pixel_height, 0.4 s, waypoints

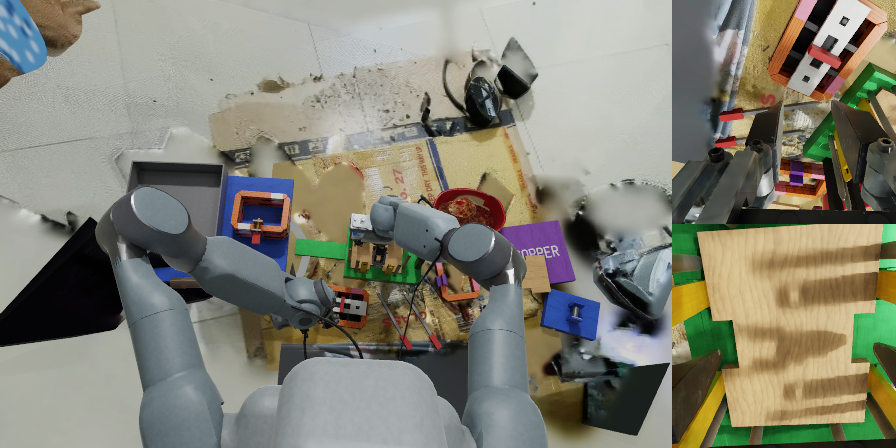R 141 1460 425, -1 100 1, 11 -1 99, 98. L 14 1310 219, 24 97 10, -36 -1 93, 31. Camera 1518, 1 95 33, 100 -1 0

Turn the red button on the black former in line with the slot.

R381246154500500510460 L337311176499452500501
